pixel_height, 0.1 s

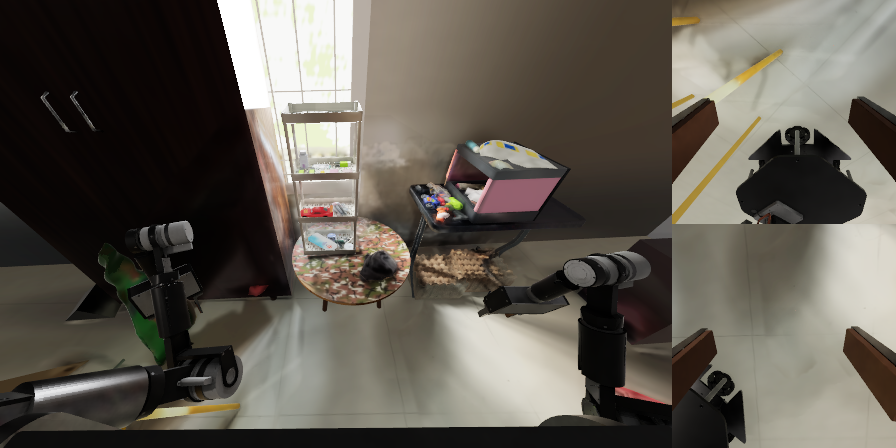R 468 629 341, -2 97 24, 100 2 -1, 74. L -471 631 341, -1 99 -10, 74 8 66, 74. Base. Camera 966, -1 63 78, 100 2 0

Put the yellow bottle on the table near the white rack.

B501500501
